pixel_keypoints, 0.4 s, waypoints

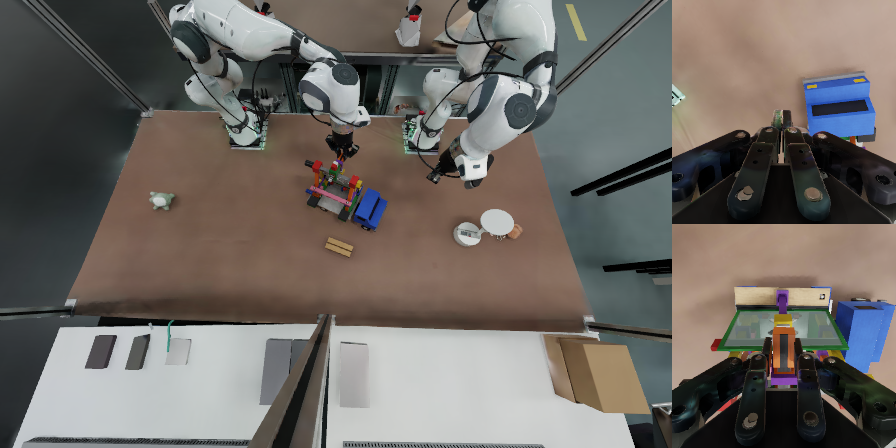R 26 -278 878, 1 31 95, 90 41 -14, 22. L 346 -173 777, -9 18 98, -58 79 -20, 0. Camera 1053, 0 -31 -95

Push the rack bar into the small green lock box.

R505372499503401497507404500 L613405512592431511595426511
